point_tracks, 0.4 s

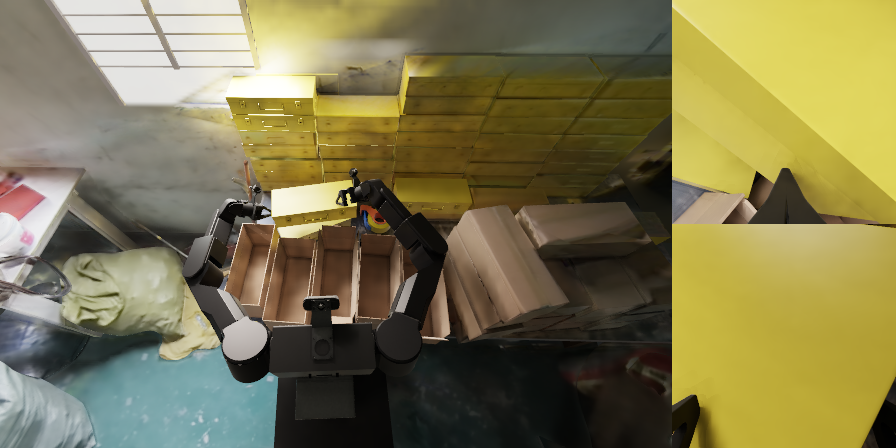R 47 -103 1279, -56 23 80, 77 -20 60, 100. L -280 -46 1300, 83 13 55, 50 26 -82, 0. Camera 1335, -2 -54 -84
0: (364.9, 191.1, 1.184)
1: (336.1, 202.2, 1.243)
2: (357.3, 197.9, 1.315)
10: (244.1, 209.0, 1.234)
11: (272.3, 214.0, 1.292)
12: (270.8, 213.0, 1.308)

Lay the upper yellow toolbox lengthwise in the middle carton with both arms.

0: (357.0, 194.5, 1.145)
1: (327.8, 209.3, 1.193)
2: (346.6, 200.9, 1.274)
10: (246.4, 216.5, 1.194)
11: (276.3, 222.7, 1.231)
12: (275.8, 220.6, 1.248)
